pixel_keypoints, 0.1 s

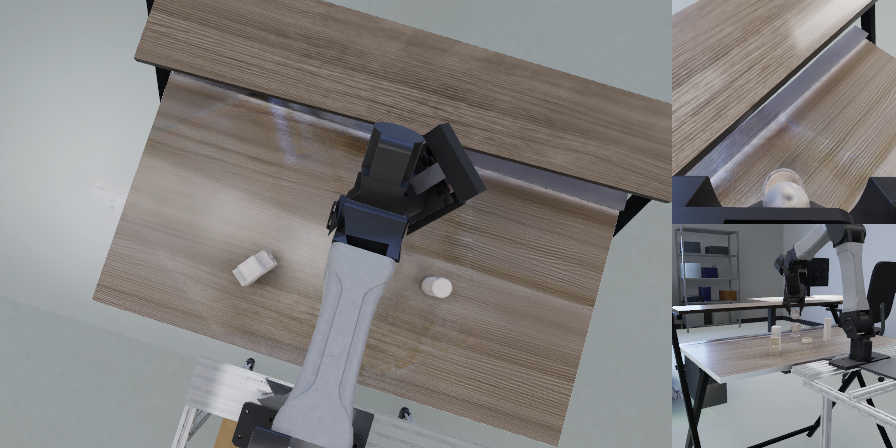R 118 -42 751, 60 -23 77, 47 88 -10, 38. Camera 848, 0 -9 -100

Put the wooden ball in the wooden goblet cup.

R539482513577444509583461515
